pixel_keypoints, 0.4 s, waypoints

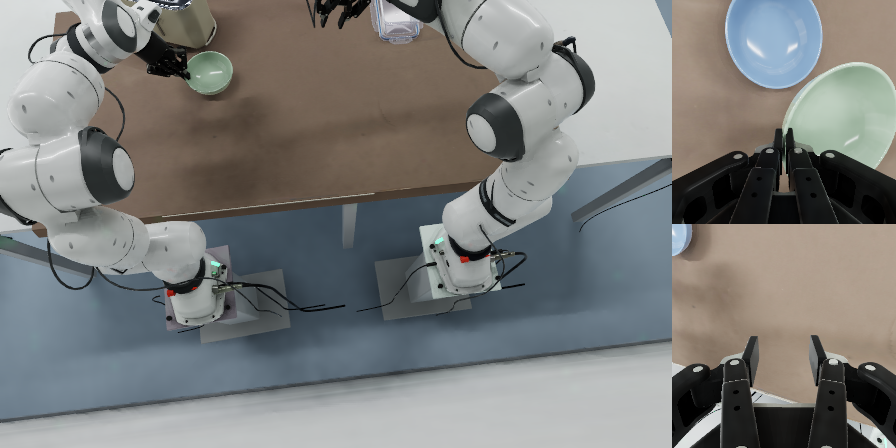R -10 -505 1033, -32 34 88, 93 -7 36, 44. L -422 -417 1156, 35 21 91, 92 -27 -29, 5. Camera 1137, -1 -29 -96

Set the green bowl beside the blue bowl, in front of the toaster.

R513143499483198498510203501 L260253519299288516295292514
